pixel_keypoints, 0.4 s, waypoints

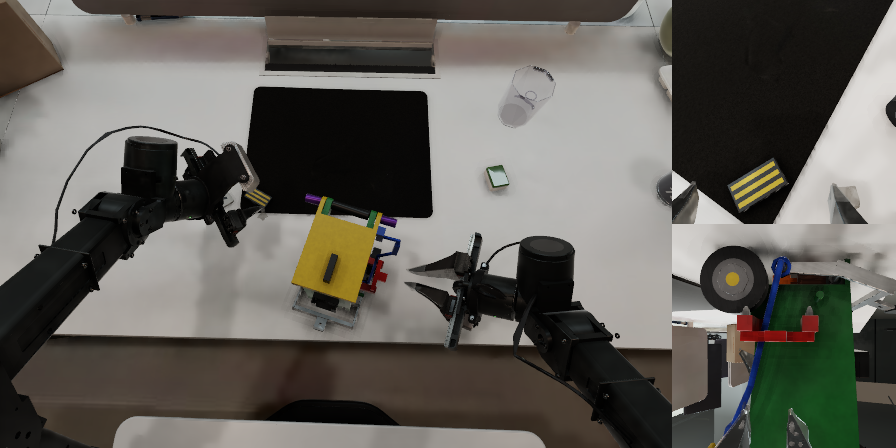R 118 83 653, -86 -13 50, -33 88 -34, 20. L -151 -53 723, 59 -15 79, 47 86 -18, 64. Camera 756, 0 -35 -94

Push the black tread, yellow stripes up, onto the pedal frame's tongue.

R659607500581566499574598501 L360519581426492570386455570
